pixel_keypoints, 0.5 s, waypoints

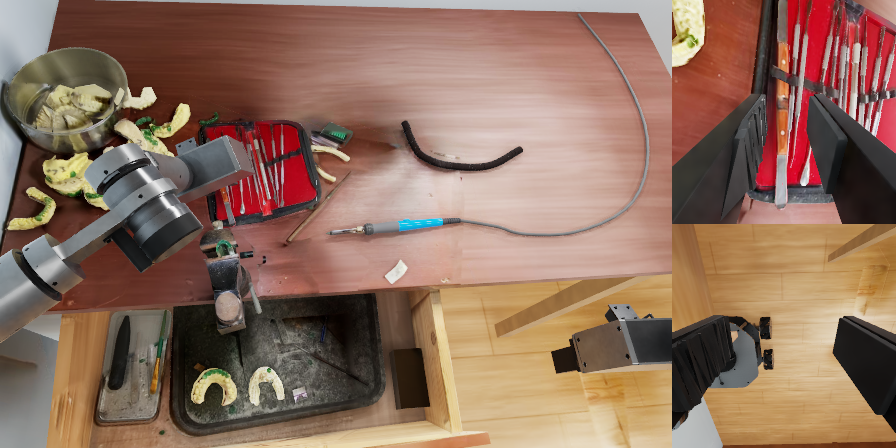R 338 180 577, -9 41 91, 100 -1 10, 72. L -180 -65 665, 2 -6 100, 92 -39 -4, 28. Camera 623, 9 -42 -90

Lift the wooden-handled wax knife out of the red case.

L357435515393433513374446512
